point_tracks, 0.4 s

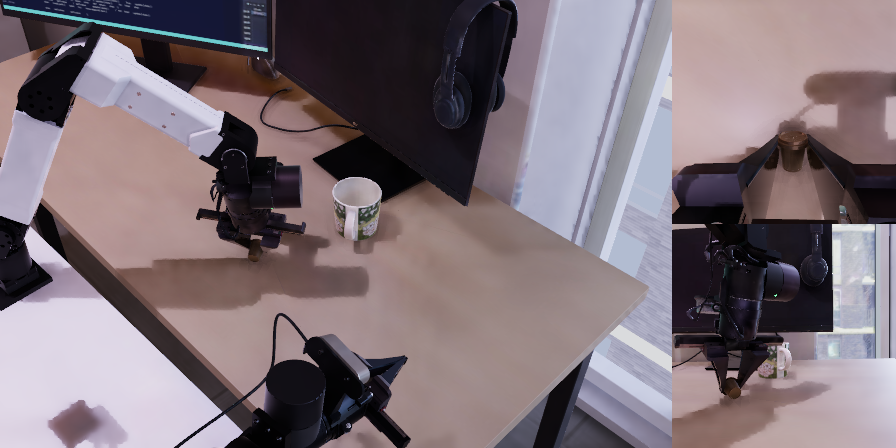R -129 36 1225, 4 49 87, 98 17 -13, 25. Camera 862, -1 -75 -66
0: (247.1, 208.6, 1.121)
1: (244.3, 243.8, 1.228)
2: (270.4, 248.4, 1.222)

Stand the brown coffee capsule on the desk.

0: (245.5, 212.8, 1.123)
1: (248.0, 248.2, 1.229)
2: (267.8, 251.3, 1.224)
